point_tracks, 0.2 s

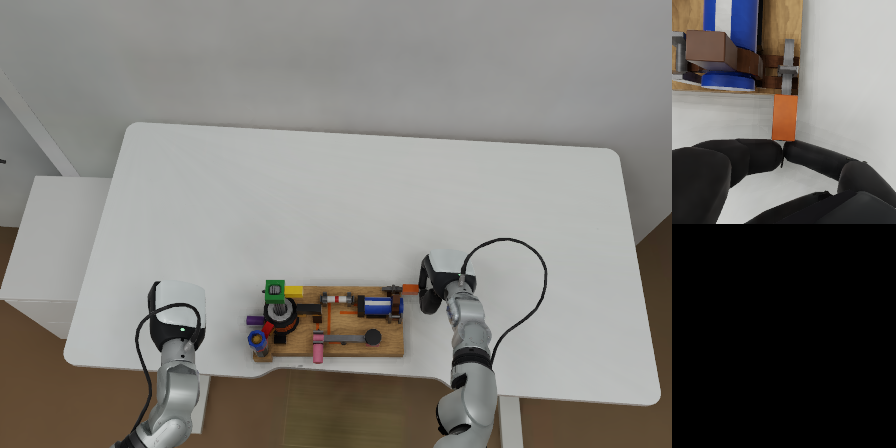R 181 136 1226, -26 42 87, -4 -90 43, 0, tips -11 105 183, -9 120 186, -17 98 120, -37 101 116, -58 103 121. L -280 166 1067, -37 10 93, 17 -97 17, 20, tips -6 86 196, -5 122 200, 5 92 124, 26 97 121, 46 101 126. Camera 1193, 0 -45 -89
0: (447.8, 268.9, 1.122)
1: (423.6, 294.2, 1.222)
2: (422.6, 285.0, 1.230)
3: (-0.011, 0.105, 0.183)
4: (-0.009, 0.120, 0.186)
5: (-0.017, 0.098, 0.120)
6: (-0.037, 0.101, 0.116)
7: (-0.058, 0.103, 0.121)
10: (190.2, 319.0, 0.956)
11: (183.5, 304.5, 1.071)
12: (178.7, 326.7, 1.064)
13: (-0.006, 0.086, 0.196)
14: (-0.005, 0.122, 0.200)
15: (0.005, 0.092, 0.124)
16: (0.026, 0.097, 0.121)
17: (0.046, 0.101, 0.126)

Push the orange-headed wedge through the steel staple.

0: (446.2, 269.2, 1.122)
1: (421.9, 294.5, 1.222)
2: (421.0, 285.4, 1.231)
10: (190.4, 319.0, 0.956)
11: (184.0, 302.9, 1.071)
12: (178.5, 328.5, 1.063)
13: (-0.006, 0.087, 0.196)
14: (-0.005, 0.121, 0.200)
